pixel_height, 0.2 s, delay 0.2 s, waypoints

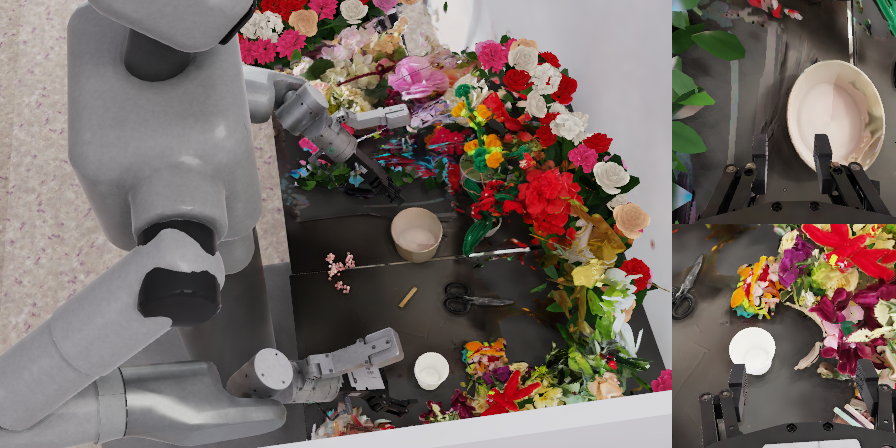R 95 1203 435, 78 58 23, 27 1 -96, 70. L 113 1338 853, 69 69 -23, 12 -42 -90, 29. Camera 1410, 0 86 51, 100 0 0

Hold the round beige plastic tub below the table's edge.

L397195067499500500499
